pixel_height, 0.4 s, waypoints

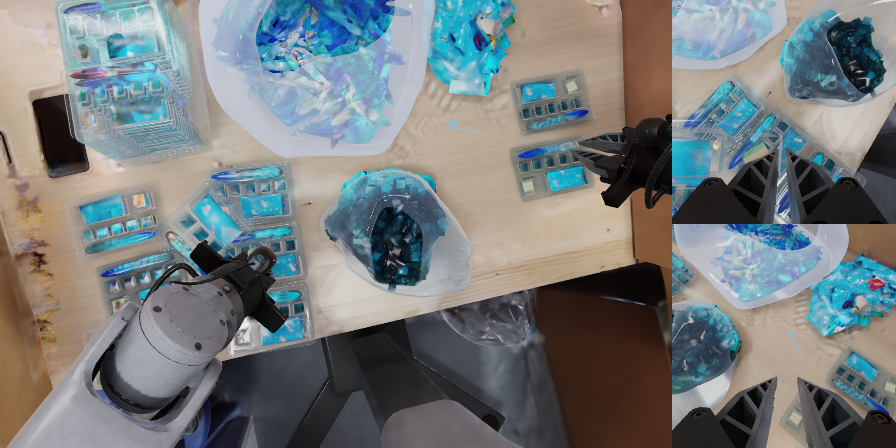R 393 624 145, -41 83 37, 67 0 74, 15. L -61 659 -24, 26 92 28, 74 -1 -67, 5. Camera 889, 6 100 6, 100 -7 0

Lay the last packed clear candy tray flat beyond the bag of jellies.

R498156277498461496501 L316269234500551501496
